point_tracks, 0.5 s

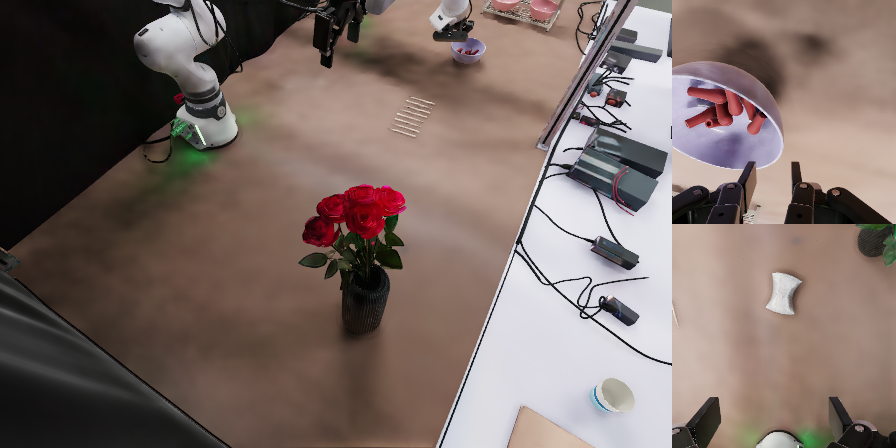R 7 -324 689, -8 48 87, -53 72 -45, 87. L 472 -751 1449, 30 0 95, -93 -20 30, 32. Camera 869, 0 -56 -83
0: (346.6, -14.4, 0.584)
1: (354.0, 38.6, 0.713)
2: (324.2, 67.4, 0.665)
10: (455.1, 18.9, 1.335)
11: (448.1, 34.8, 1.457)
12: (461.6, 35.4, 1.442)

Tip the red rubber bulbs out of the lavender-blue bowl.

10: (452.6, 29.8, 1.362)
11: (446.0, 44.6, 1.484)
12: (459.2, 45.1, 1.468)
